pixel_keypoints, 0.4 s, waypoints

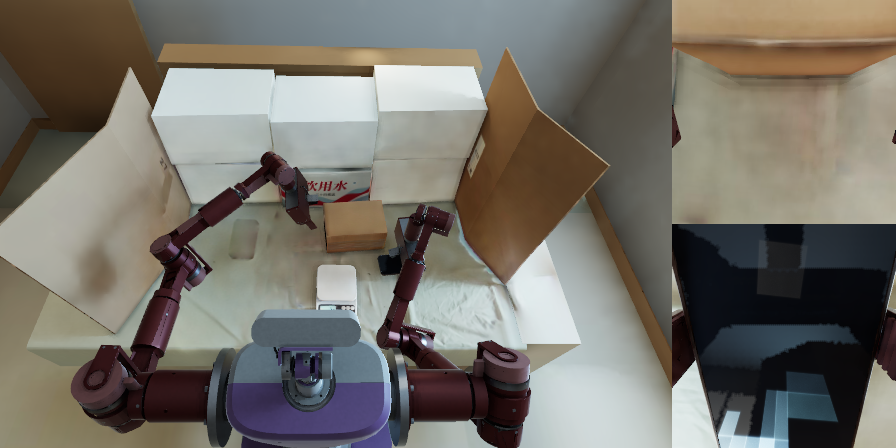R 224 132 1351, -3 55 83, -12 -83 55, 78. L -83 -33 1350, 35 49 80, 9 83 -55, 92. Camera 1245, 3 -56 -83

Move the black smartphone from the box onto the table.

R574547516570589517565556512 L463459502478506504476470500
